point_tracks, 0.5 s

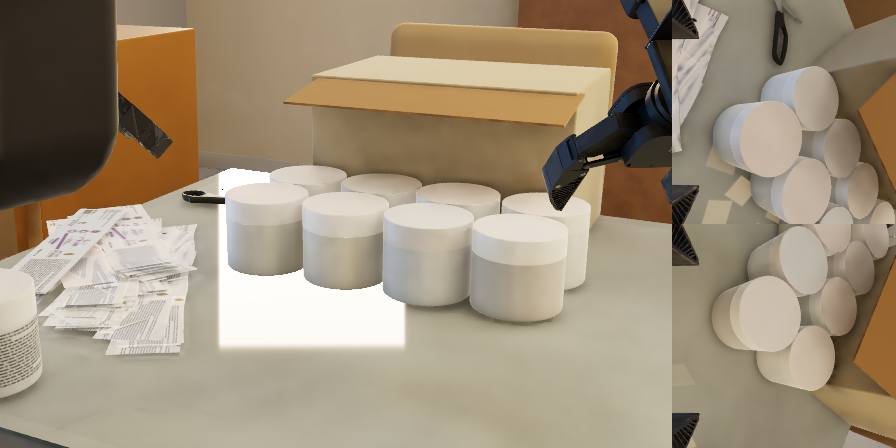R 259 -19 902, -14 48 87, 98 -6 19, 108. L -205 -88 1114, 61 58 53, 47 27 -84, 107. Camera 397, 0 -95 -30
0: (666.4, 132.4, 0.798)
1: (547.2, 207.8, 0.889)
2: (672.4, 200.4, 0.914)
10: (82.8, 80.4, 1.049)
11: (178.3, 160.7, 1.060)
12: (143.7, 137.9, 1.167)

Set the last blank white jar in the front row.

0: (666.4, 134.3, 0.797)
1: (547.1, 209.9, 0.889)
2: (672.7, 202.7, 0.913)
10: (82.7, 80.3, 1.050)
11: (178.3, 160.7, 1.060)
12: (143.6, 137.8, 1.167)
